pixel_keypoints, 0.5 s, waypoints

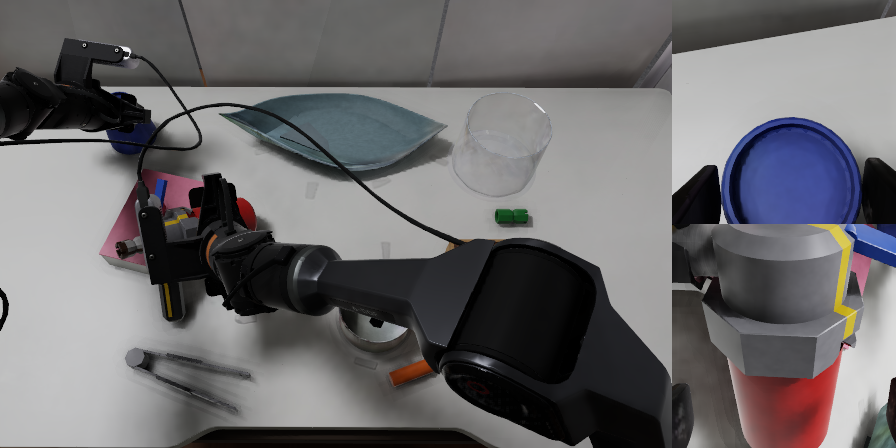R -162 11 691, -38 -15 91, -12 -97 -21, 86. L -340 -178 824, 10 -17 98, 99 15 -8, 60. Camera 706, 0 -48 -88

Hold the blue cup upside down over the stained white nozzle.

R390518585385554571371449581 L239326500305335500263327500
